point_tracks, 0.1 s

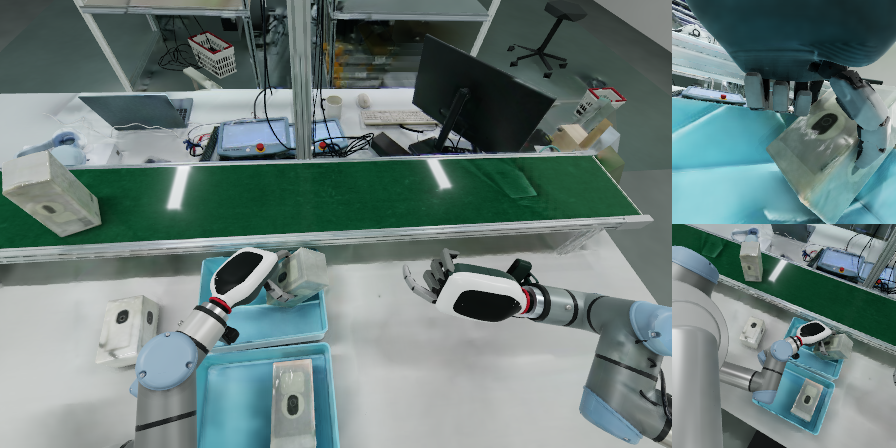R 208 106 667, -54 -22 81, -73 -35 -59, 91, tips 38 56 200, 45 164 207, 32 113 125, 3 132 143, -23 143 118. L -136 145 763, 65 31 70, -16 -84 52, 83, tips -27 67 201, -34 165 209, -19 114 125, -3 124 104, 16 127 84. Camera 825, 6 -55 -83
0: (473.5, 291.0, 0.570)
1: (438.0, 275.4, 0.699)
2: (411.7, 263.3, 0.634)
3: (0.038, 0.056, 0.200)
4: (0.045, 0.164, 0.207)
5: (0.032, 0.113, 0.125)
6: (0.003, 0.132, 0.143)
7: (-0.023, 0.143, 0.118)
10: (246.2, 269.4, 0.680)
11: (283.8, 260.9, 0.790)
12: (286.6, 297.1, 0.736)
13: (-0.027, 0.067, 0.201)
14: (-0.034, 0.165, 0.209)
15: (-0.019, 0.114, 0.125)
16: (-0.003, 0.124, 0.104)
17: (0.016, 0.127, 0.084)

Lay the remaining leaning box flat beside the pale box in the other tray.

0: (473.5, 291.0, 0.570)
1: (438.5, 275.6, 0.701)
2: (411.2, 263.1, 0.633)
4: (0.044, 0.163, 0.206)
10: (245.6, 267.9, 0.672)
11: (284.1, 267.5, 0.771)
12: (285.5, 287.6, 0.741)
13: (-0.027, 0.066, 0.201)
